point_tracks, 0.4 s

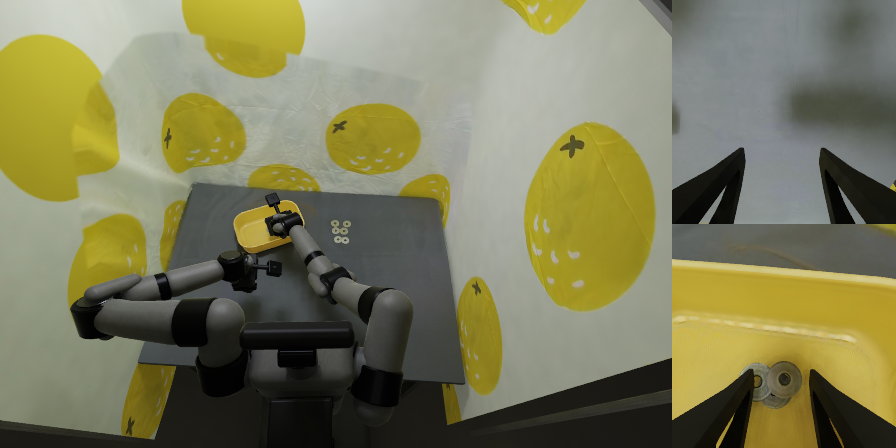R -231 -5 1360, -38 -2 93, 87 -35 35, 41. L -273 184 1119, -4 55 83, 6 83 -55, 54. Camera 1167, 2 -55 -83
0: (283.2, 223.0, 1.249)
1: (268.2, 225.4, 1.349)
2: (283.0, 219.8, 1.370)
10: (242.5, 265.2, 1.019)
11: (248.4, 293.6, 1.099)
12: (250.1, 271.8, 1.139)

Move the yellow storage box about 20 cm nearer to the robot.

0: (288.0, 214.4, 1.201)
1: (272.3, 221.4, 1.300)
2: (287.5, 213.6, 1.323)
10: (242.4, 265.4, 1.020)
11: (248.5, 290.8, 1.105)
12: (249.7, 275.2, 1.134)
